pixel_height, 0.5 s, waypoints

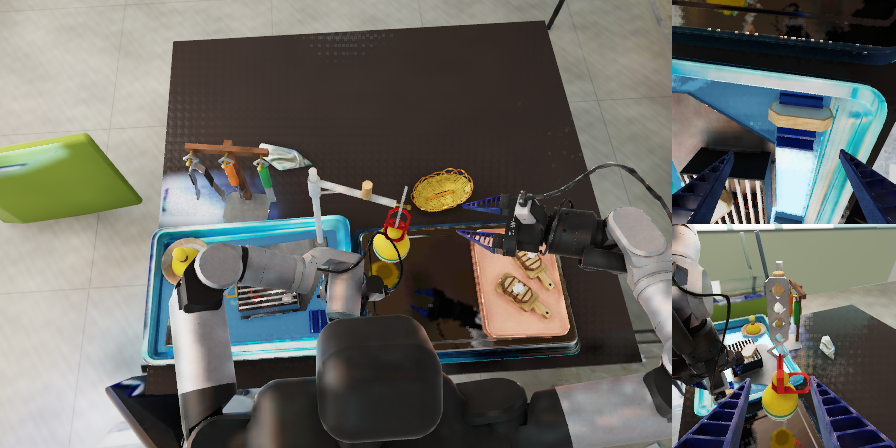R 247 940 401, -93 24 27, 28 -1 96, 54. L -23 1232 291, -7 99 8, 18 9 -98, 97. Camera 1356, -1 92 38, 100 1 0

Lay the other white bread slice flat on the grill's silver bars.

R464219417500500500501 L343312120487511524501
